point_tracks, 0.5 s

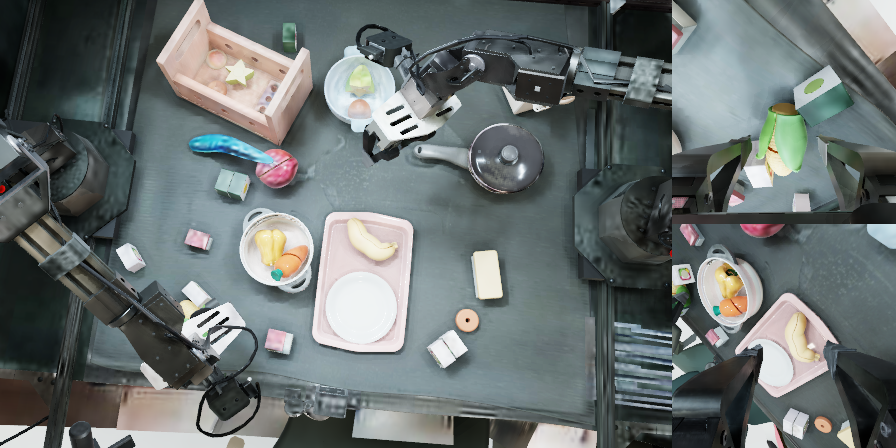R 63 -101 805, -46 38 80, 70 -40 59, 46. L -219 160 891, -16 0 99, -80 59 -13, 61. Camera 939, 1 -21 -98
0: (429.9, 106.9, 0.709)
1: (364.5, 160.9, 0.786)
2: (394.9, 145.9, 0.825)
10: (189.2, 341.0, 0.772)
11: (174.8, 341.5, 0.885)
12: (217.9, 310.0, 0.896)

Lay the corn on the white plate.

0: (429.7, 106.7, 0.709)
1: (364.3, 161.0, 0.785)
2: (394.9, 145.8, 0.825)
10: (189.3, 338.4, 0.788)
11: (174.1, 338.2, 0.901)
12: (217.7, 307.5, 0.912)
